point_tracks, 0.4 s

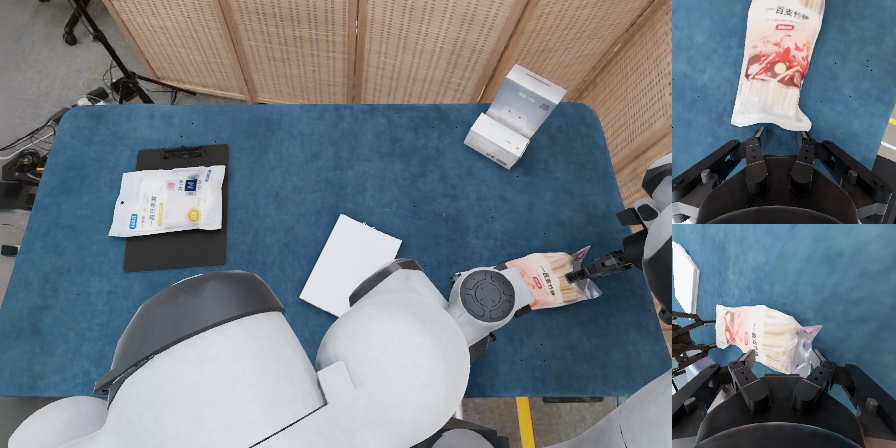R 514 109 819, -50 46 73, 81 -3 58, 85. L 276 180 809, 24 27 93, 37 86 -35, 50. Camera 837, 0 -38 -93
0: (641.6, 252.7, 0.731)
1: (568.5, 278.6, 0.789)
2: (591.0, 273.2, 0.850)
10: (473.7, 306.7, 0.697)
11: (477.0, 326.8, 0.797)
12: (460.5, 295.4, 0.821)

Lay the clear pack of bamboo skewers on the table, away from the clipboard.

0: (651.6, 248.6, 0.714)
1: (576.1, 275.5, 0.771)
2: (598.5, 270.3, 0.832)
10: (472.7, 305.1, 0.670)
11: (476.1, 326.5, 0.770)
12: (459.1, 293.8, 0.794)
